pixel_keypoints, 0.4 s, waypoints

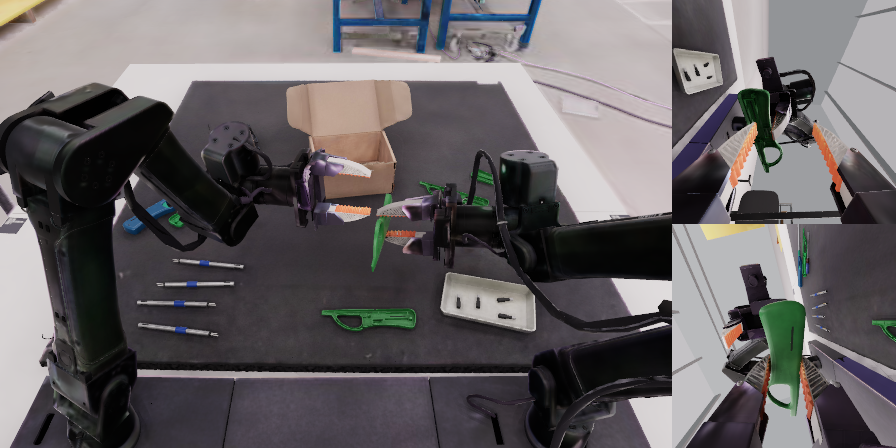R 77 0 611, -97 -3 25, 10 87 48, 31. L 32 -44 623, 97 10 -20, -4 -80 -60, 61. Camera 623, -1 -73 -69

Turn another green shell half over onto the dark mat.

R643491476551470480552488460 L443444500521416498522490502
